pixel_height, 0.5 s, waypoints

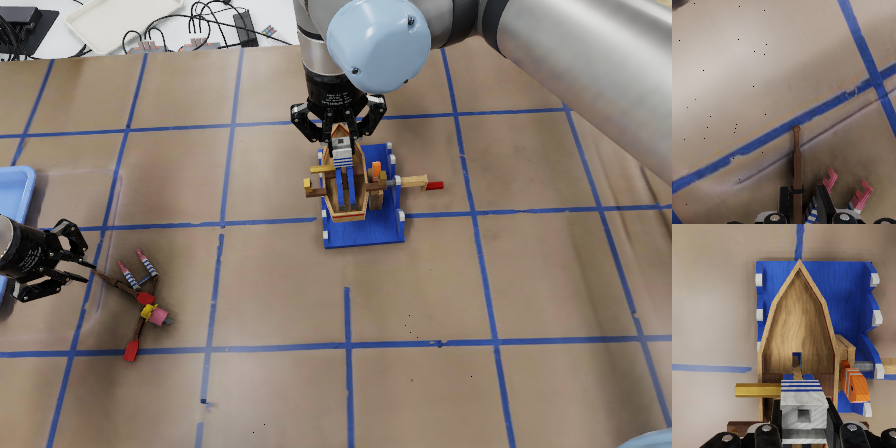R -18 520 370, 2 100 -9, 100 -1 9, 31. L -466 625 205, 10 99 7, 44 -11 89, 23. Camera 698, -5 91 41, 100 5 0

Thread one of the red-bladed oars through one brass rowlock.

R342147178500500500470 L088273060499499500499
